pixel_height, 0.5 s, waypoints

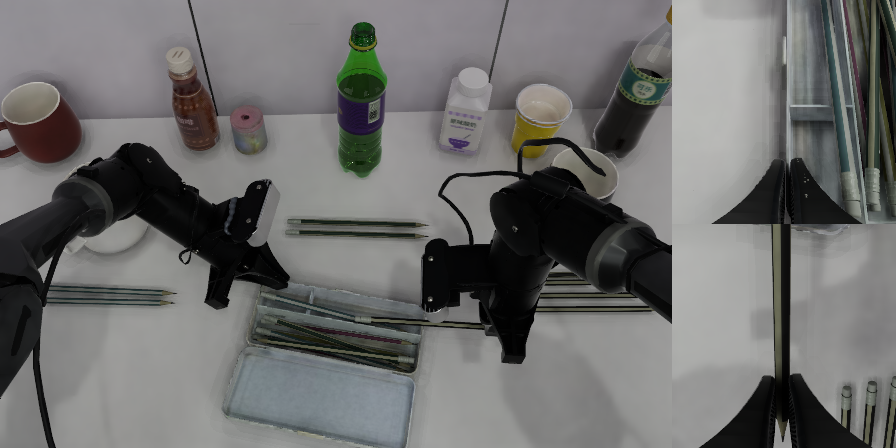R 169 652 291, 2 100 -3, 8 3 100, 6. L -81 684 367, 65 75 -15, -20 -2 -98, 2. Camera 713, -1 84 55, 100 1 0

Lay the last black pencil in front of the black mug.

R615309054501494502494 L277279028500500500498
